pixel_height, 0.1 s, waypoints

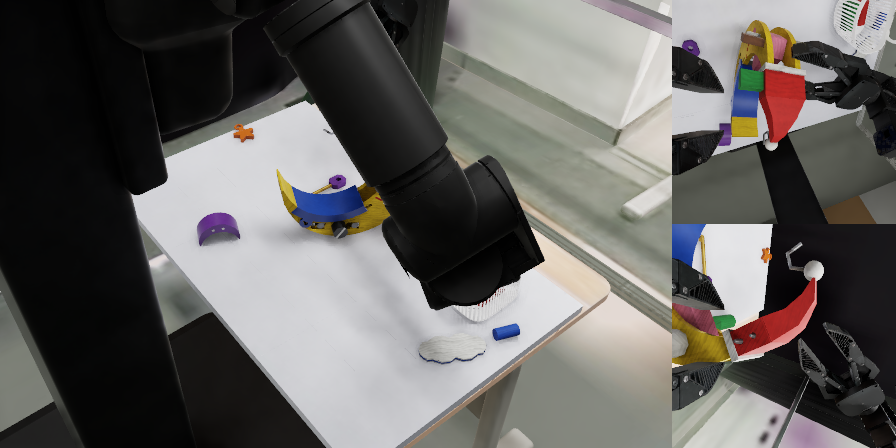R 108 728 965, -20 18 96, 92 -31 25, 55. L 50 638 1072, -38 67 -64, -74 -64 -23, 42. Camera 898, 0 68 73, 100 0 0

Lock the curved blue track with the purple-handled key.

R399151176503500499535 L363076259500500500501
